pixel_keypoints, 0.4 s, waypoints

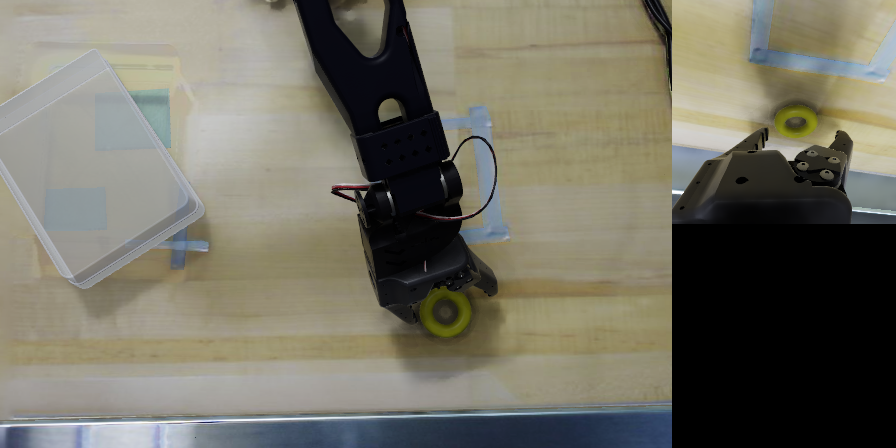R 73 64 676, 13 55 82, 96 -29 4, 55. Camera 702, -1 -18 -98

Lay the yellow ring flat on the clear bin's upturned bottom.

R587499518553652514640612513
